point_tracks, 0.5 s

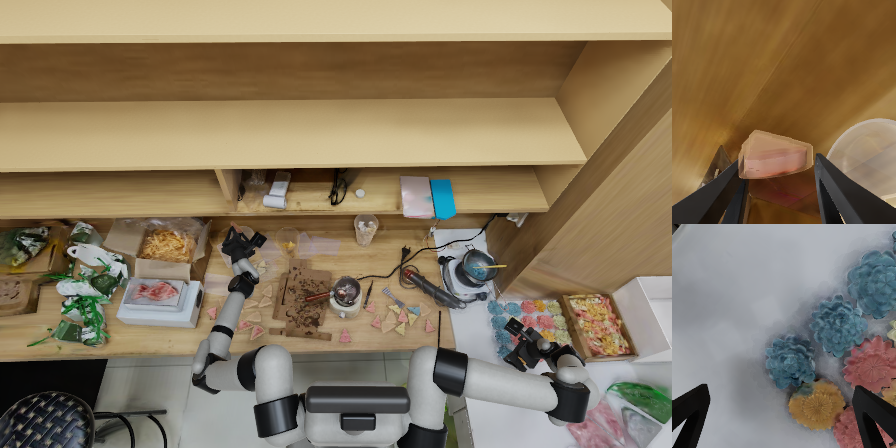R 579 410 1252, -25 33 91, 71 -58 41, 89. L -352 28 1360, -26 -76 59, 52 41 75, 41. Camera 1346, 1 -55 -83
0: (541.5, 348.7, 1.143)
1: (505.3, 362.2, 1.230)
2: (522.8, 338.3, 1.275)
10: (239.9, 259.8, 1.289)
11: (242.2, 235.3, 1.383)
12: (230.0, 228.6, 1.338)

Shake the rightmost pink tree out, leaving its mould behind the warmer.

0: (541.5, 348.8, 1.143)
1: (505.3, 362.3, 1.230)
2: (522.7, 338.4, 1.275)
10: (240.6, 264.1, 1.311)
11: (246.8, 235.0, 1.387)
12: (232.0, 231.9, 1.352)
